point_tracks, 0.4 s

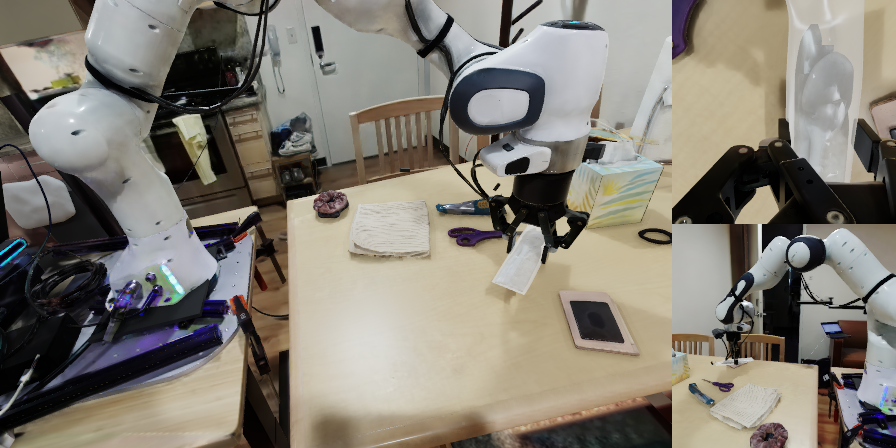R 335 48 574, 16 83 54, 73 27 -63, 50. Camera 471, -17 -83 -53
0: (539.4, 190.8, 0.510)
1: (506.4, 245.3, 0.596)
2: (550.2, 258.0, 0.552)

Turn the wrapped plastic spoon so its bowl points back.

0: (542.3, 190.2, 0.509)
1: (520.6, 248.3, 0.583)
2: (539.5, 253.7, 0.564)
